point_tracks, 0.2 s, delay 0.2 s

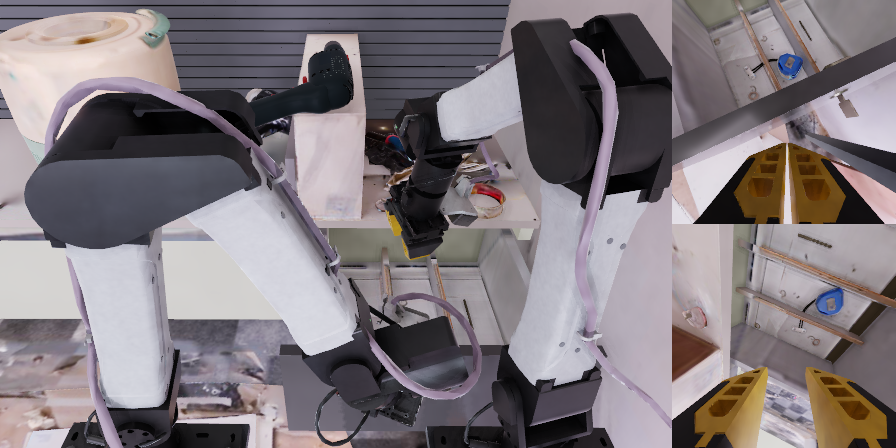R 113 25 768, -13 62 77, 34 76 -56, 38. L 72 217 639, 24 33 91, 91 27 -33, 0. Camera 544, 0 -79 -62
0: (425.9, 189.6, 0.675)
1: (398.3, 226.1, 0.784)
2: (413.1, 253.8, 0.752)
10: (375.4, 382.2, 0.529)
11: (396.7, 387.2, 0.635)
12: (382.7, 381.6, 0.642)

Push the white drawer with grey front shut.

0: (452.7, 152.9, 0.630)
1: (420.1, 199.0, 0.737)
2: (454.1, 214.2, 0.721)
10: (373.0, 323.2, 0.597)
11: (391.6, 337.6, 0.703)
12: (379.0, 332.8, 0.710)
